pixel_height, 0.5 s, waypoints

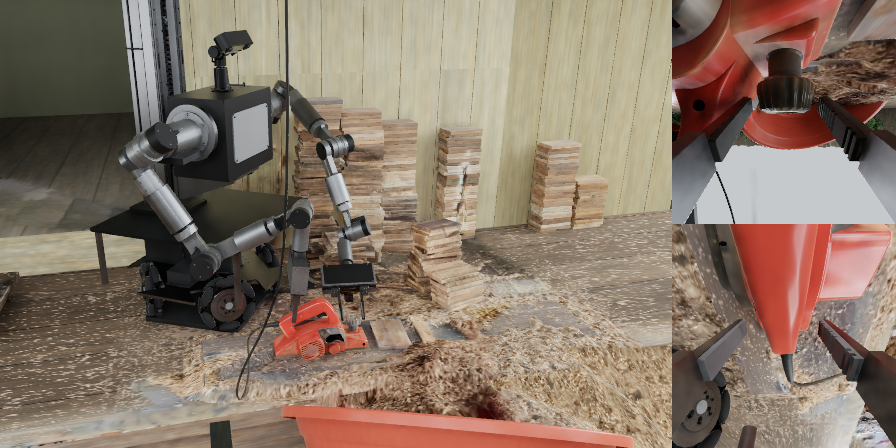R -119 828 1547, -11 99 -1, 13 0 -99, 60. L 48 858 1583, 9 46 -88, 100 -1 9, 54. Camera 951, 0 34 94, 100 0 0

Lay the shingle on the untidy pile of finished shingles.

R293290192500500501532 L364299137500499501538
